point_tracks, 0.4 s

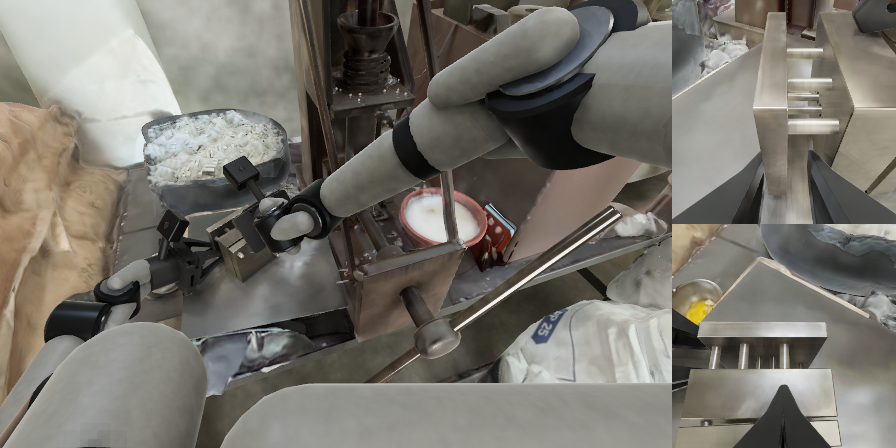R -157 -1 618, -55 5 83, 69 -53 49, 0. L -234 55 657, 63 -24 74, 73 49 -47, 27. Base. Camera 640, -1 -70 -72
0: (277.5, 219.1, 0.518)
1: (247.1, 226.2, 0.613)
2: (255.9, 220.5, 0.623)
10: (154.9, 272.7, 0.568)
11: (224.5, 258.0, 0.646)
12: (211.2, 245.6, 0.668)
base: (0.000, 0.000, 0.000)

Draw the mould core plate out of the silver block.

0: (281.2, 227.0, 0.521)
1: (251.4, 235.2, 0.617)
2: (260.0, 229.4, 0.627)
10: (152.7, 275.0, 0.570)
11: (222.7, 260.6, 0.646)
12: (209.9, 248.2, 0.668)
